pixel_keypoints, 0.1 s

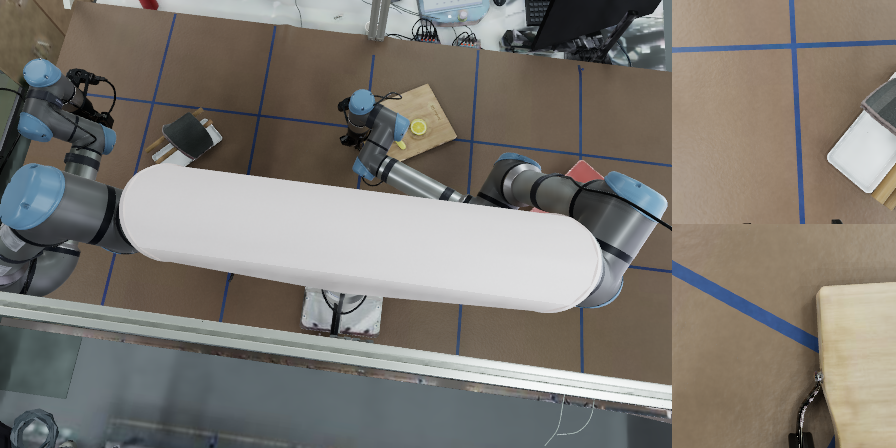R 75 -291 1692, -1 25 97, 93 -34 10, 7. L -742 -305 1459, -1 23 97, 99 16 -3, 61. Camera 1581, 1 -25 -97

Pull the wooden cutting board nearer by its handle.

R521366497518389498522387497 L246328500279358500252353500
